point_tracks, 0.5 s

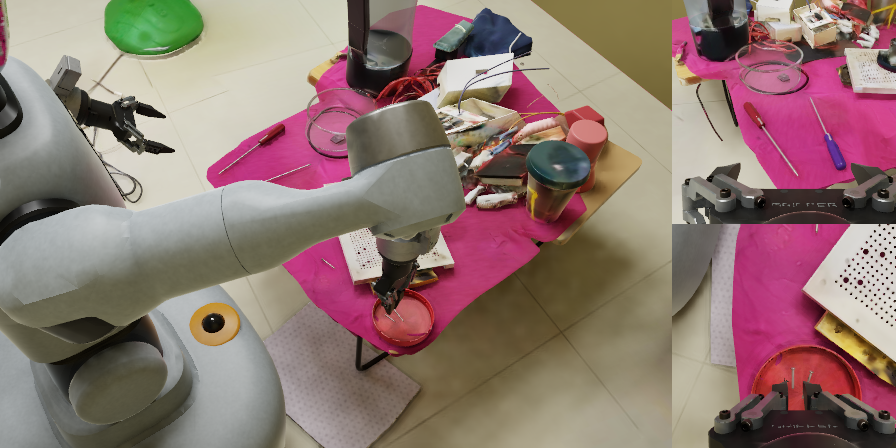R 99 151 1177, 0 64 77, 64 -59 49, 14. L -332 -180 1318, 76 17 62, 32 74 -60, 102. Camera 1038, 0 -64 -77
0: (396.4, 269.0, 1.085)
1: (385.6, 314.8, 1.168)
2: (397.0, 302.2, 1.185)
10: (111.5, 117.8, 1.243)
11: (175.5, 154.5, 1.281)
12: (165.0, 114.6, 1.354)

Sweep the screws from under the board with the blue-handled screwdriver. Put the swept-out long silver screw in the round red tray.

0: (394.3, 266.2, 1.082)
1: (383.7, 312.3, 1.166)
2: (395.2, 299.8, 1.183)
10: (116.4, 119.8, 1.245)
11: (177.7, 150.3, 1.297)
12: (170.2, 123.7, 1.346)
